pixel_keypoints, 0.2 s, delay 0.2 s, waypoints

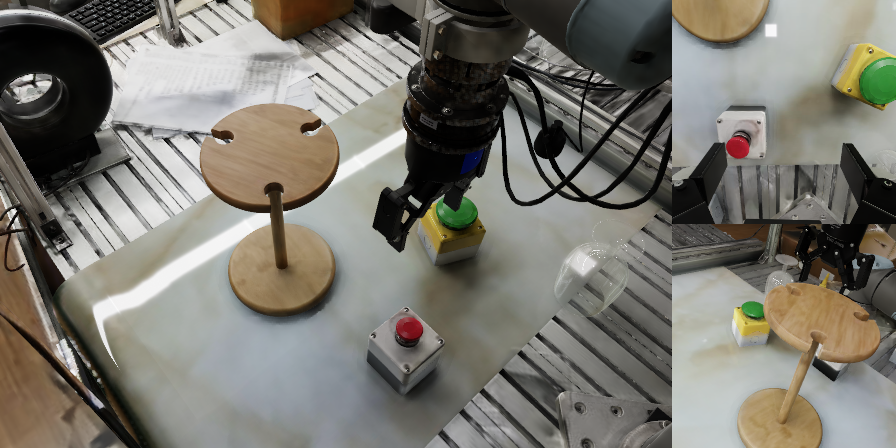R 103 2 665, -2 60 80, 75 -51 41, 87. Camera 718, 2 -60 -80

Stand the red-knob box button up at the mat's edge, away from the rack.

R594554491544679493609602492
